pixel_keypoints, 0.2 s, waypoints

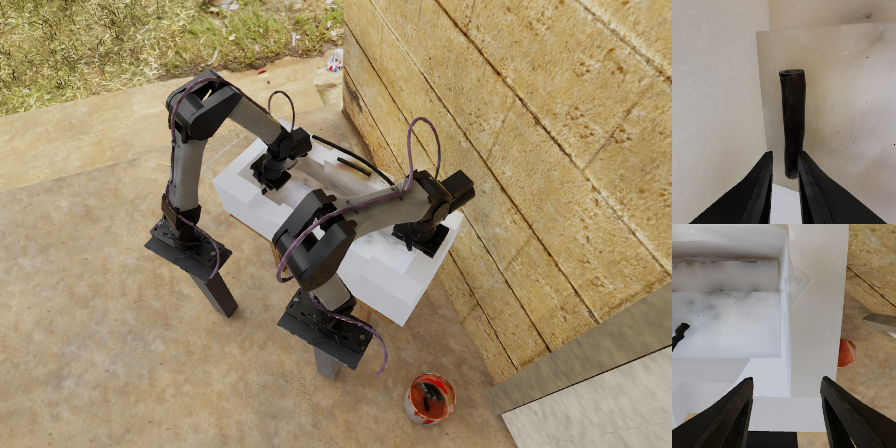R 187 44 937, 10 38 92, 82 49 -29, 49. L -209 -118 1220, -31 36 88, 76 65 1, 18. Camera 1401, 0 -52 -85

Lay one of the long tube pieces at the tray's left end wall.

R586499500567516501595541499 L440396454440438456427421459
